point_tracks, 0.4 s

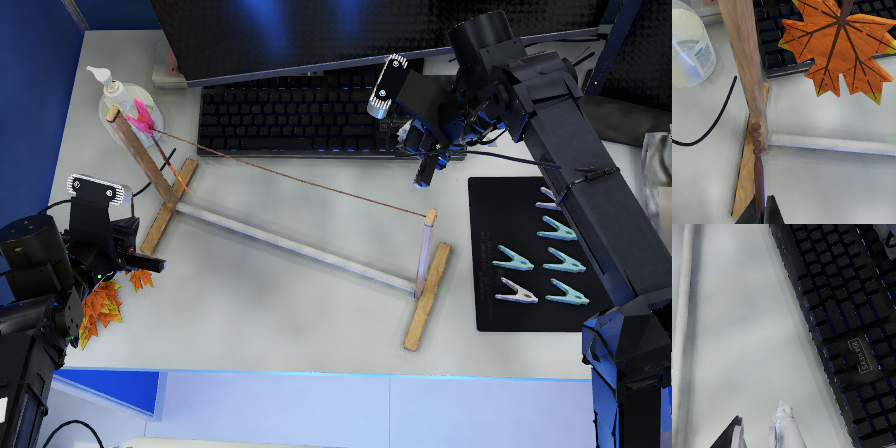R 93 -108 879, -49 13 86, 37 -87 34, 16. L -273 0 921, 26 -47 84, 96 23 -17, 2. Camera 987, -6 -38 -92
0: (470.6, 114.3, 0.775)
1: (403.9, 151.2, 0.872)
2: (413.3, 127.9, 0.885)
10: (80.6, 271.0, 0.819)
11: (139.6, 225.7, 0.919)
12: (124.4, 221.9, 0.922)

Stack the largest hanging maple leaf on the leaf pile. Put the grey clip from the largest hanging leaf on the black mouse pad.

0: (496.7, 131.8, 0.803)
1: (444.7, 169.7, 0.909)
2: (449.3, 157.2, 0.916)
10: (69.8, 264.0, 0.832)
11: (116.7, 237.0, 0.946)
12: (102.6, 235.2, 0.947)
